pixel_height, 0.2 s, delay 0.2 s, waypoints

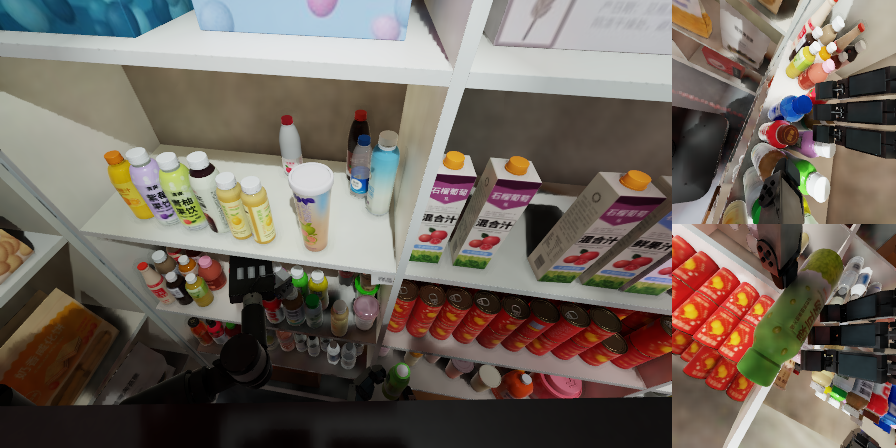R 163 875 214, 49 10 87, 87 6 -50, 27, tips -112 -59 135, -119 -122 125, -81 -124 122, -49 -130 117. L -186 733 433, -3 100 -2, -78 -1 62, 53, tips -111 62 133, -115 122 138, -92 141 134, -67 159 126. Base. Camera 951, 0 74 68, 100 0 0

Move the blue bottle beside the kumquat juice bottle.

R395384076500500500498t501500500i500500501m499499501r500501500 L258284226506495496499t500500500i500500500m500500500r500500500 B500500503
